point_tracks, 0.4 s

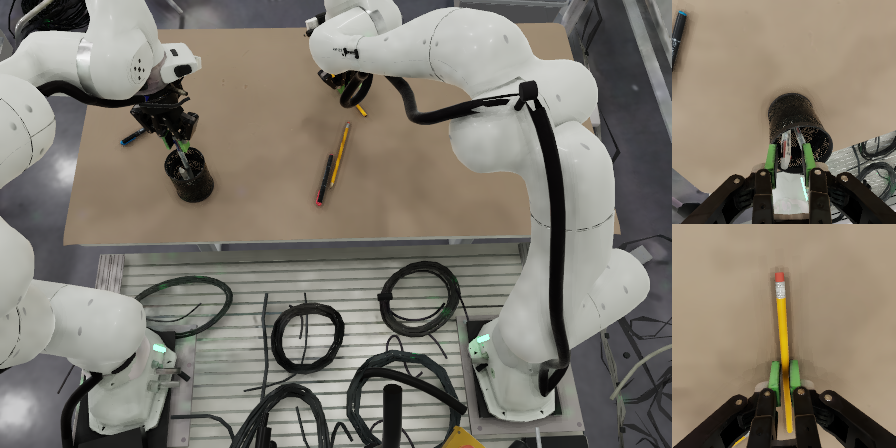R 20 -332 1291, -1 41 91, 83 -50 24, 7. L -322 -163 1081, 5 56 83, 95 23 -21, 24. Camera 1049, 1 -42 -91
0: (345.4, 51.4, 1.182)
1: (339.5, 89.0, 1.288)
2: (348.6, 84.2, 1.294)
10: (157.8, 99.1, 0.981)
11: (186.9, 145.8, 1.076)
12: (167.5, 141.5, 1.085)

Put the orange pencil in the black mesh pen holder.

0: (347.3, 45.8, 1.126)
1: (338.0, 82.5, 1.235)
2: (344.8, 78.5, 1.241)
10: (155.1, 77.2, 0.943)
11: (191.6, 127.4, 1.034)
12: (168.7, 123.7, 1.048)
